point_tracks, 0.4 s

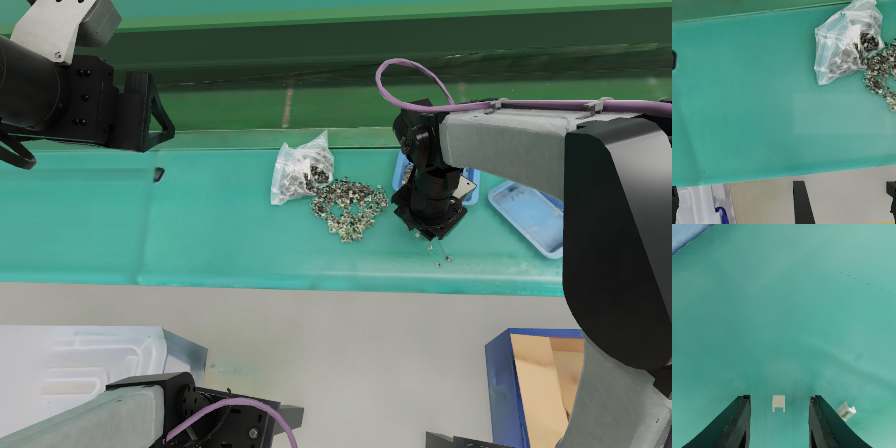R 150 11 597, 7 48 87, 69 61 -39, 25. L -223 -102 351, 12 -1 99, 99 11 -12, 90. Camera 559, -8 -47 -88
0: (432.2, 192.0, 0.492)
1: (410.3, 222.5, 0.606)
2: (430.2, 238.1, 0.588)
10: (-8.2, 77.0, 0.232)
11: (171.2, 130.0, 0.344)
12: (75.5, 122.4, 0.357)

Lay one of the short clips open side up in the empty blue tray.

0: (430.4, 195.6, 0.495)
1: (409.5, 225.4, 0.608)
2: (429.3, 240.7, 0.591)
